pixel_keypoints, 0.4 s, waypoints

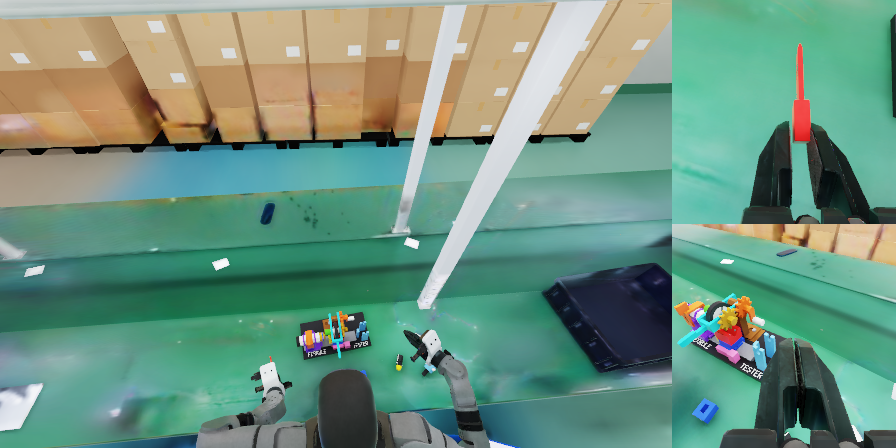R 229 355 884, -62 -38 69, 77 -48 42, 0. L -219 527 960, -24 -2 97, 94 -27 23, 10. Camera 1129, -1 -66 -75

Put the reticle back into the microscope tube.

R602703501568666501572660501 L449746441453711449447712453
